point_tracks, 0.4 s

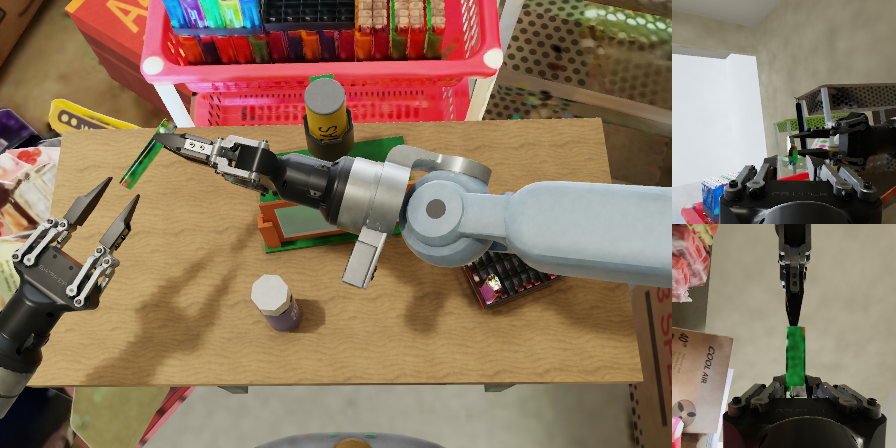R -171 -82 649, -96 -27 5, -2 -13 -99, 21. L -218 -29 643, 57 -82 8, 82 56 -9, 33. Camera 1364, -4 -34 -94
0: (280.2, 174.3, 0.642)
1: (172.1, 147.4, 0.669)
2: (160.8, 137.3, 0.628)
10: (46.1, 293.7, 0.634)
11: (139.3, 209.3, 0.641)
12: (97.7, 180.0, 0.646)

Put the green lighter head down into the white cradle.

0: (279.6, 174.1, 0.641)
1: (168.6, 144.7, 0.657)
2: (163.1, 139.7, 0.638)
10: (51.8, 286.1, 0.634)
11: (145.4, 202.3, 0.641)
12: (103.1, 172.5, 0.646)
